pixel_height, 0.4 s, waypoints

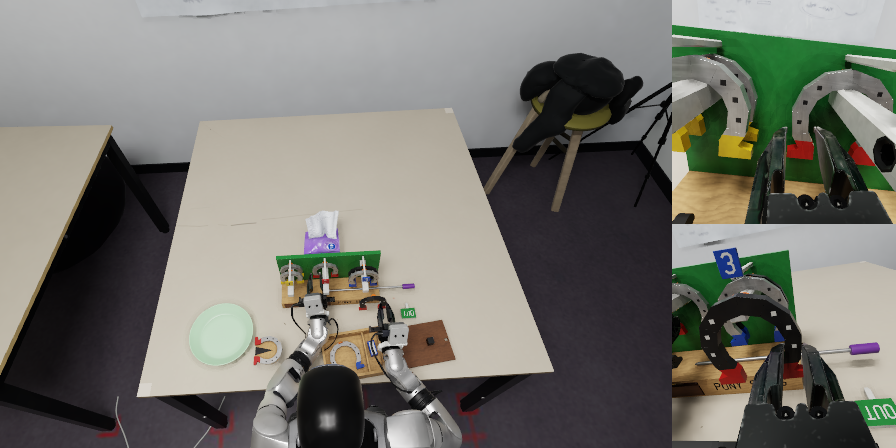R 125 1034 433, -7 1 100, 99 13 7, 12. L -71 1043 532, -8 -14 99, 99 -11 6, 22. Camera 1150, -1 82 57, 100 1 0

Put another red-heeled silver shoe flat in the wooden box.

R384306115500500500488 L316276107500500500478
